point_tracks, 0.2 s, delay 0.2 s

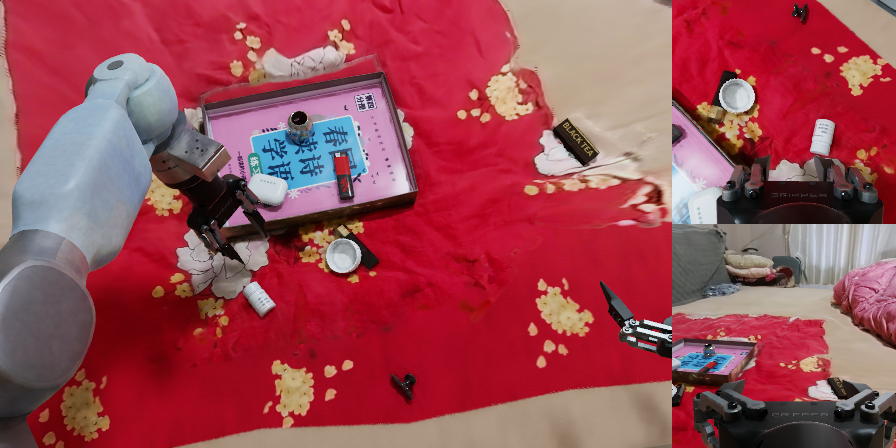R 367 51 878, -39 -70 60, 92 -37 16, 103. L -119 32 1020, 36 58 73, -59 75 -30, 49. Camera 1030, 0 -37 -93
0: (705.3, 344.3, 0.806)
1: (593.7, 284.7, 0.868)
2: (679.4, 246.6, 0.888)
10: (210.4, 195.6, 0.931)
11: (236.4, 265.4, 1.009)
12: (266.8, 228.6, 1.030)

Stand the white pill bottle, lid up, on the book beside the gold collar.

10: (209.1, 207.6, 0.925)
11: (228.6, 278.3, 1.003)
12: (263.7, 246.2, 1.021)
